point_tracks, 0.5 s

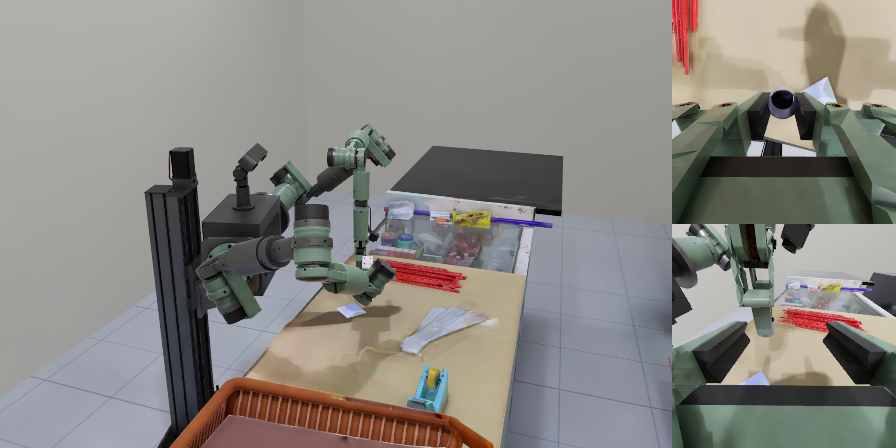R 97 131 1696, 12 -10 99, 99 1 -12, 74. L 71 127 1765, 0 94 34, -2 34 -94, 25. Base. Head 0 41. Camera 835, 0 -94 -34
0: (367.1, 278.0, 1.578)
1: (353.7, 269.4, 1.702)
2: (386.3, 270.2, 1.690)
10: (360.5, 229.0, 1.724)
11: (360.0, 269.7, 1.743)
12: (359.8, 263.6, 1.786)
base: (0.000, 0.000, 0.000)
head: (0.000, 0.721)

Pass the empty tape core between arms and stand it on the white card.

0: (361.3, 282.7, 1.574)
1: (344.5, 274.6, 1.696)
2: (377.7, 274.8, 1.692)
10: (360.3, 228.8, 1.723)
11: (359.8, 269.3, 1.746)
12: (359.6, 263.8, 1.783)
head: (0.000, 0.719)
